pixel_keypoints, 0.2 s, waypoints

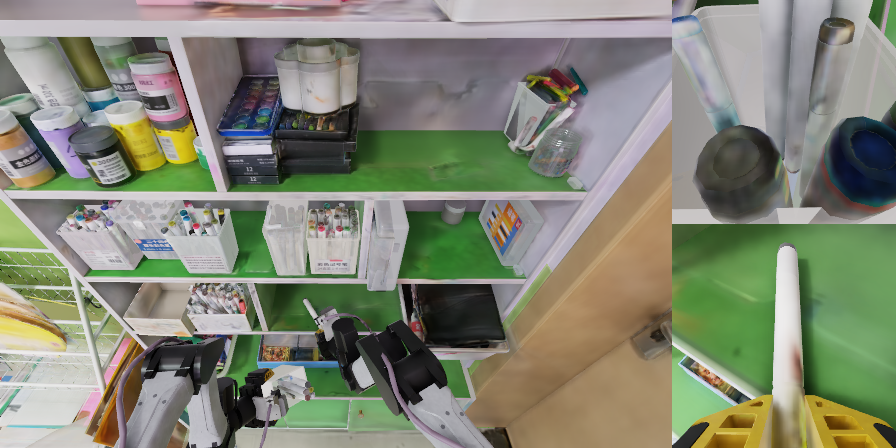R -36 322 917, -45 -10 89, 85 -36 39, 14. L -173 457 838, 53 -2 85, 25 96 -12, 76. Camera 605, 0 -73 -68

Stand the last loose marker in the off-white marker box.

R510681451486659459492654454 L403783500440762503436733497
